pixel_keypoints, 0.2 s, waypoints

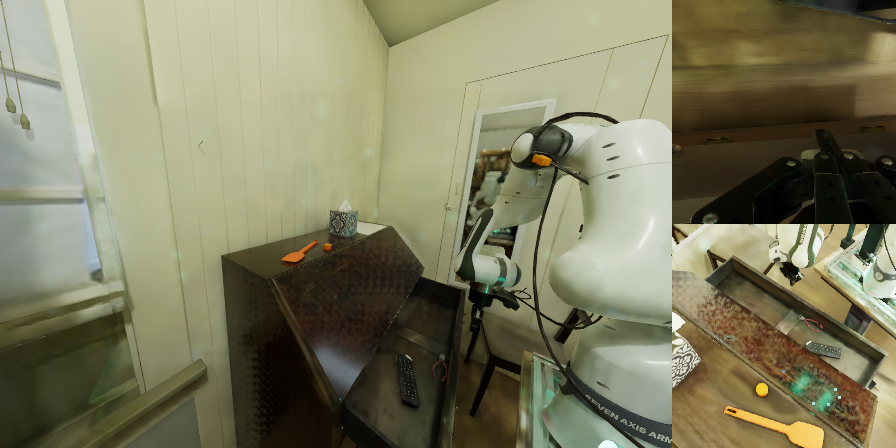R 555 424 759, -11 99 12, -58 3 -81, 0. Camera 642, 4 -98 -19

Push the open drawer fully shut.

R643620497636659499636663499
